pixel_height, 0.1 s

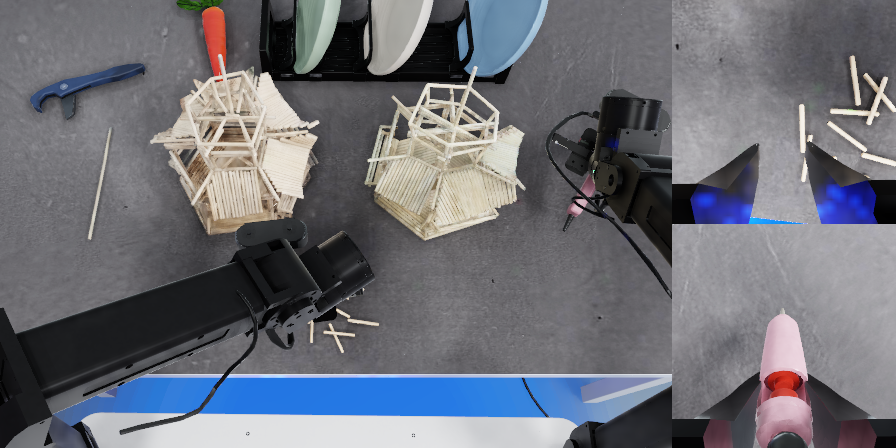R 396 753 421, 33 77 54, 85 0 -53, 25. L -44 775 218, -4 96 27, 99 0 15, 29. Camera 848, 2 92 39, 100 -2 0

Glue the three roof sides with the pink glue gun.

R598164072500501499475 L307305057491496501489
